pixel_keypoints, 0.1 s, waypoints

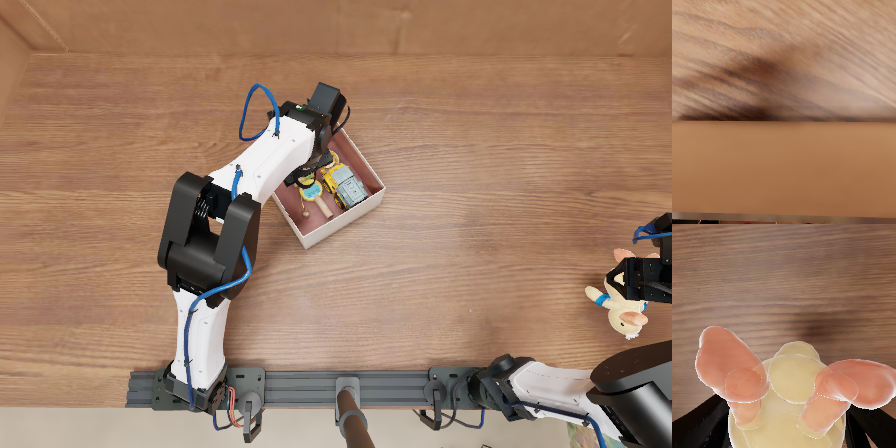R 507 96 672, -4 15 99, 100 6 3, 61. L -79 -124 831, -19 7 98, 84 -50 20, 61. Camera 791, 2 -31 -95

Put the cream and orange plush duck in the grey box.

R857583485774581489814585487 L469393500480400501446428499
